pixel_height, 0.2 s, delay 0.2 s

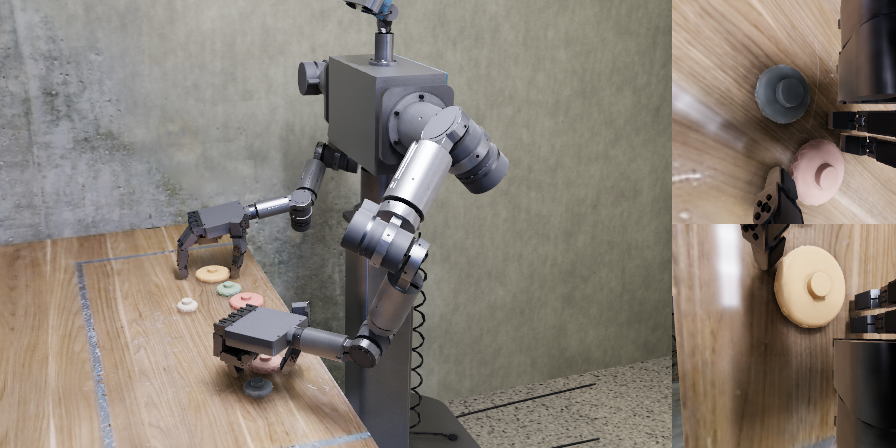R -324 851 1995, 6 100 -3, 89 -7 -45, 104, tips -104 -24 158, -170 -136 148, -146 -156 150, -51 -80 42, -35 -101 41. L -150 856 1469, 2 99 11, -99 3 -16, 68, tips -106 42 150, -141 124 144, -109 133 147, -47 84 40, -29 104 40. Base. Head 0 60. Camera 878, 0 34 94, 100 0 0

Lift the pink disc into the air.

R218264035501499500499r500500499l500500500 L266363029500500499494r500500499l500500500 B500500500 E500500
